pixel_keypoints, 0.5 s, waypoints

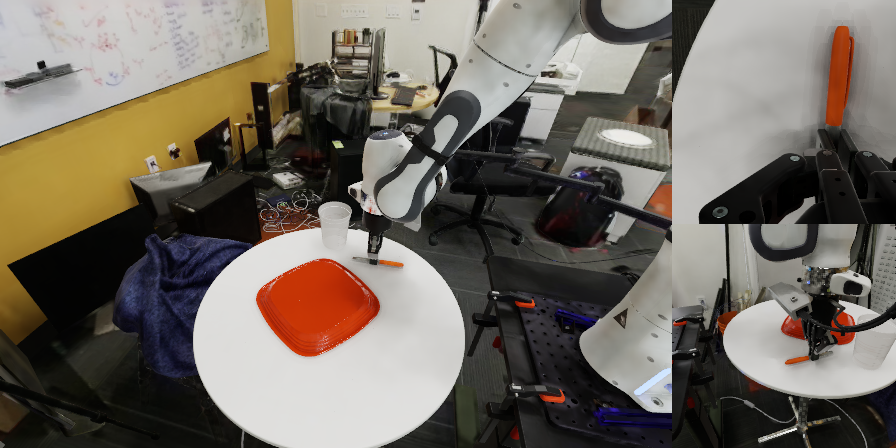R 102 94 880, 0 81 58, -22 57 -79, 9. Camera 601, 1 -81 -58

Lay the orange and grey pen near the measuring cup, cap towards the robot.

R542490488540531512536560465
